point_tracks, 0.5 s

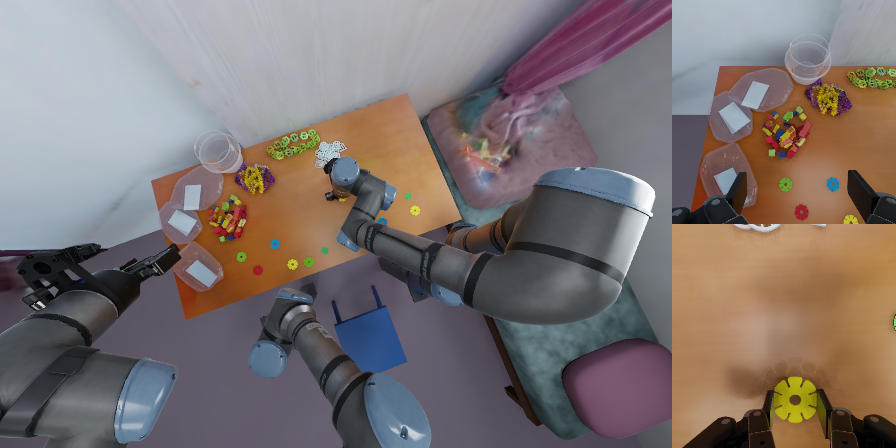R 26 -118 879, 0 9 100, 94 -35 3, 41. L -397 67 467, -17 -36 92, 93 -35 4, 88. Camera 890, -1 -10 -100
0: (343.0, 188.3, 0.760)
1: (335.3, 198.3, 0.878)
2: (349.0, 193.3, 0.880)
10: (113.5, 288.8, 0.357)
11: (180.1, 245.5, 0.469)
12: (133.3, 262.9, 0.465)

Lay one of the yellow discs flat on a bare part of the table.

0: (334.6, 194.7, 0.762)
1: (330.0, 203.1, 0.881)
2: (339.9, 199.5, 0.882)
